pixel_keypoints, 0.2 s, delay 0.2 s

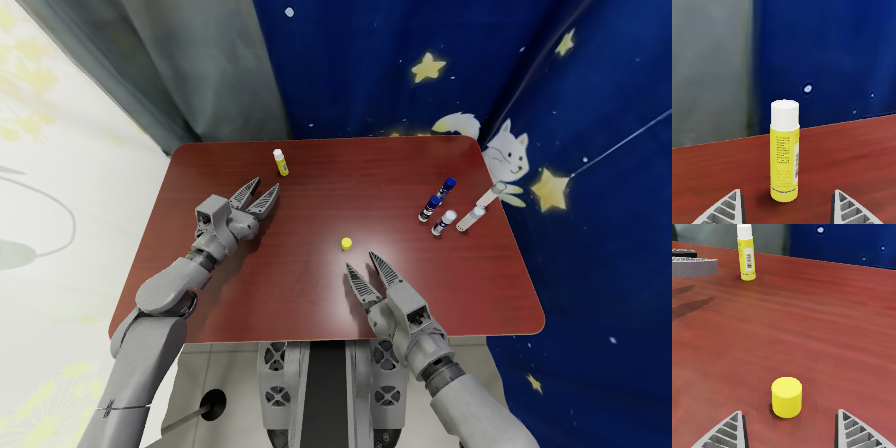R 58 90 519, -37 -50 78, 90 -40 17, 51. L -189 -103 620, 34 -71 62, 94 30 -17, 50. Base. Camera 563, -2 -43 -90

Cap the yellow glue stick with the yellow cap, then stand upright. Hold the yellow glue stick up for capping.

R545602554504557541532536543 L413474532449437529425427530 B500500500
